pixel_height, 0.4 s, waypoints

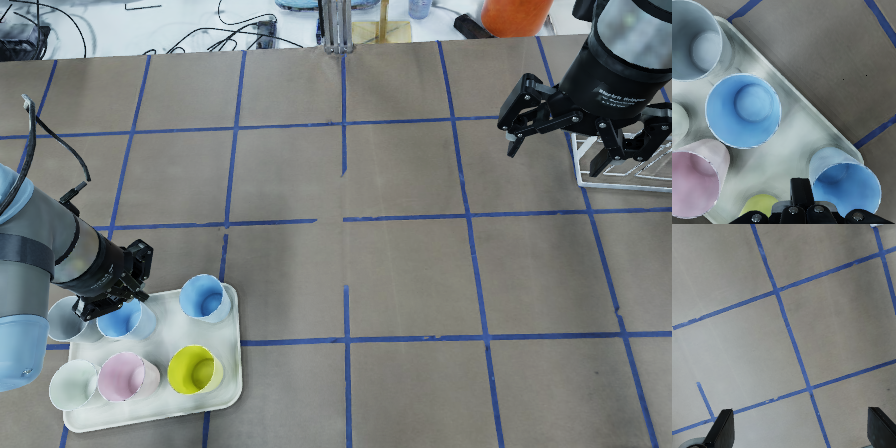R 229 436 276, -3 100 -1, 95 2 -30, 85. L -329 624 177, 1 100 -1, 58 0 81, 1. Camera 792, -4 91 42, 100 5 0

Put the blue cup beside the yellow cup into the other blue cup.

L190289131501500500570
